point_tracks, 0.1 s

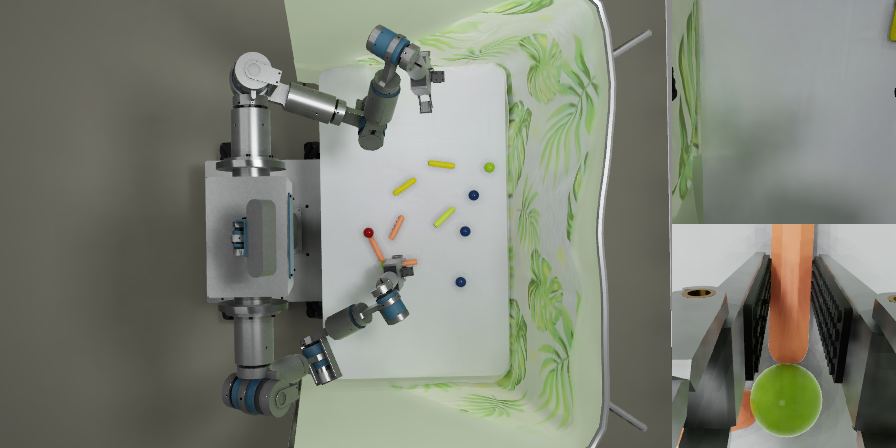R 211 127 1974, 26 -12 96, 13 99 9, 18. L 249 -362 1665, 26 -2 97, 3 100 2, 92. Camera 1991, 2 0 -100
0: (396.4, 271.6, 1.859)
1: (401.8, 258.2, 1.973)
2: (403.2, 270.0, 1.976)
10: (423.4, 79.6, 1.549)
11: (429.6, 109.6, 1.665)
12: (428.3, 67.5, 1.664)

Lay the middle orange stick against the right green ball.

0: (396.3, 271.6, 1.859)
1: (401.9, 259.0, 1.973)
2: (403.1, 269.2, 1.976)
10: (423.5, 79.6, 1.549)
11: (429.7, 109.6, 1.665)
12: (428.3, 67.5, 1.663)
